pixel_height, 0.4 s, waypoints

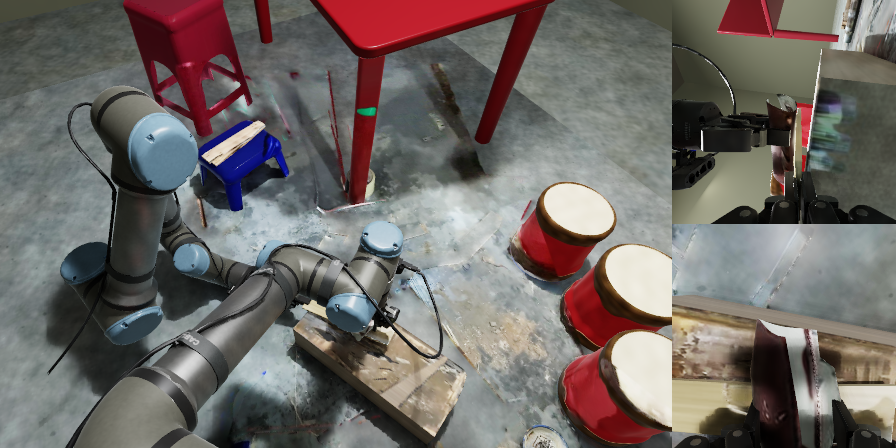R 67 906 382, -3 100 -6, 90 0 -44, 51. L -74 937 448, 89 -15 -43, 8 98 -18, 6. Camera 1034, 0 81 59, 100 0 0

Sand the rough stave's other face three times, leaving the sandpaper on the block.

R367322129500500500460 L306301097500500500495
